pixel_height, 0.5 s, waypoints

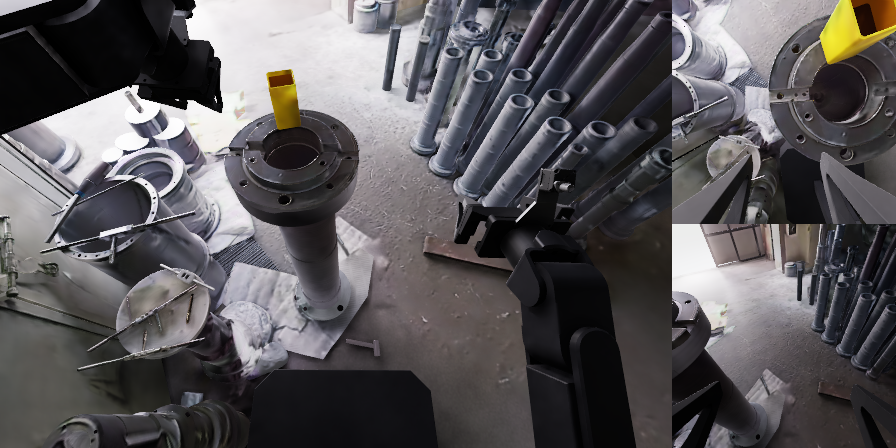R 245 384 262, -1 37 93, 100 4 -1, 99. L -205 300 386, 3 94 33, 99 1 -11, 53. Base. Camera 784, 0 86 50, 100 0 0

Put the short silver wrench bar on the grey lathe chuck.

L173138455496519500485 B500500500
